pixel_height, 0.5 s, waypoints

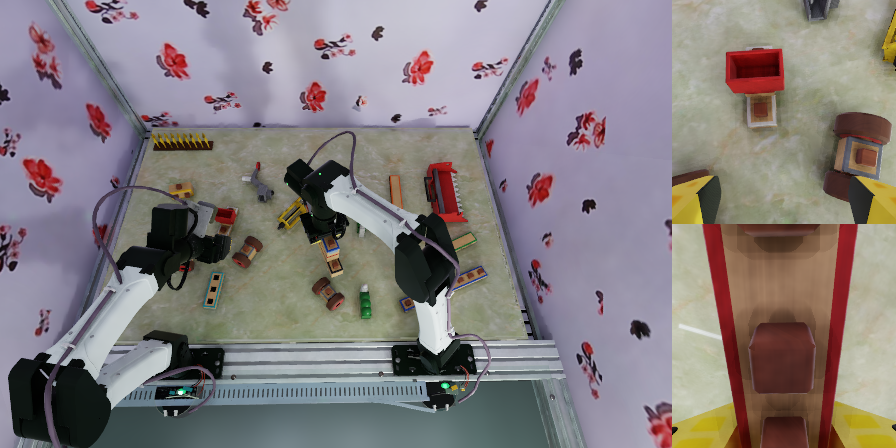R -12 797 405, -1 100 2, 93 0 37, 31. L -294 795 395, 17 77 61, 97 0 -26, 66. Camera 912, 2 88 48, 100 -2 0

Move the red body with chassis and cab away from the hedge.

R298250104496548500469 L210242107495498501499
